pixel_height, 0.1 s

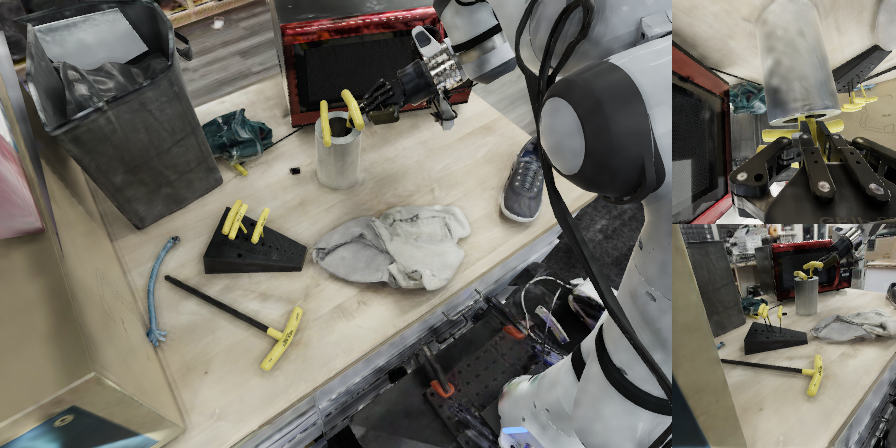R 42 586 656, -84 52 -15, 8 -16 -98, 15. Camera 760, 0 83 56, 100 0 0

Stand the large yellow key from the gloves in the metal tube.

R355119168499500503485
